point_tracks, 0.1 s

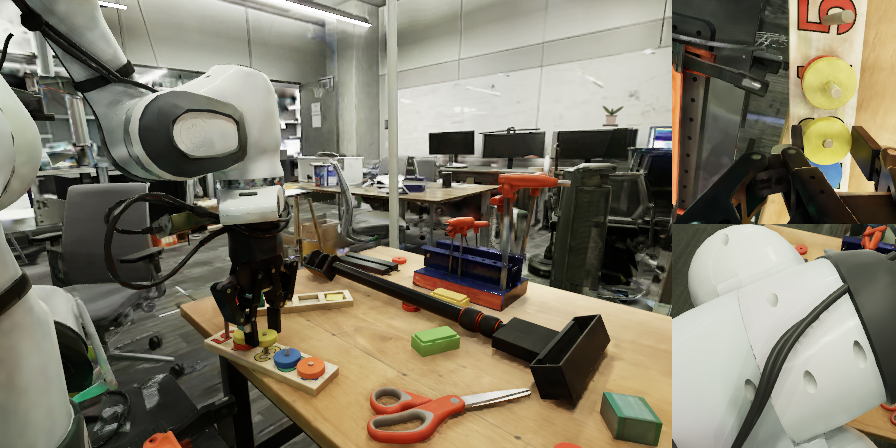R -103 151 517, 3 98 21, 58 -18 80, 35. Camera 301, -3 -98 -21
0: (256.8, 249.1, 0.492)
1: (247.9, 339.7, 0.495)
2: (276.6, 323.4, 0.539)

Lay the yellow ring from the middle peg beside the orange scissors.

0: (251.7, 219.1, 0.482)
1: (252.8, 306.4, 0.501)
2: (263.4, 301.1, 0.517)
